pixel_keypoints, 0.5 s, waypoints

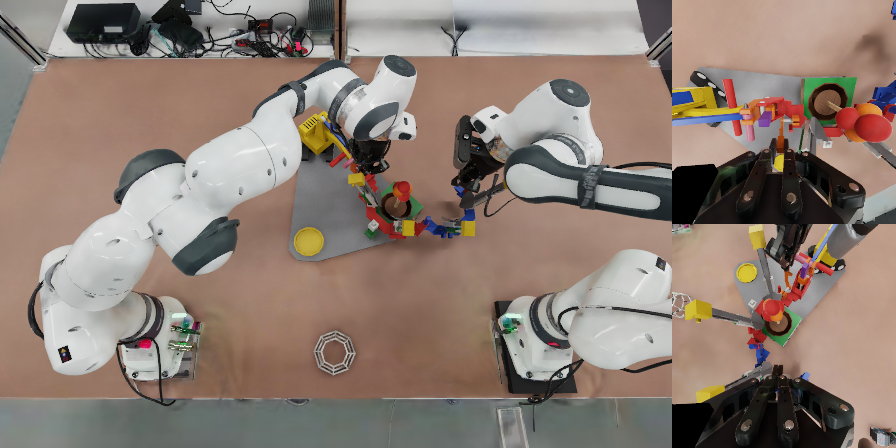R 316 -111 907, -23 32 92, 19 -91 37, 0. L 75 -149 984, -13 44 89, 69 69 -24, 11. Camera 1058, 0 -34 -94

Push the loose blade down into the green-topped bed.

R649403500620442500621432500 L539386498531430499527422497
